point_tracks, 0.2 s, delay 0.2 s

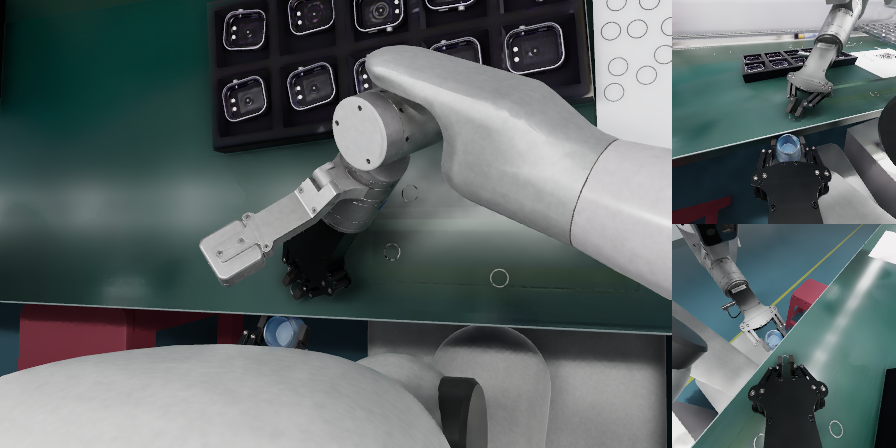R -40 62 761, -34 57 75, -59 -75 30, 12. L -60 123 795, 36 -86 35, 89 20 -42, 42. Camera 702, -39 -5 -92
0: (337.5, 217.5, 0.671)
1: (307.2, 293.9, 0.756)
2: (290.0, 270.6, 0.766)
10: (238.8, 438.6, 0.753)
11: (306.7, 341.4, 0.782)
12: (259.0, 326.9, 0.808)

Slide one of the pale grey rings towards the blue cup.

0: (318.3, 213.9, 0.676)
1: (299.4, 297.4, 0.757)
2: (279.5, 276.6, 0.768)
10: (238.7, 438.4, 0.753)
11: (290.0, 336.2, 0.791)
12: (274.6, 331.6, 0.800)
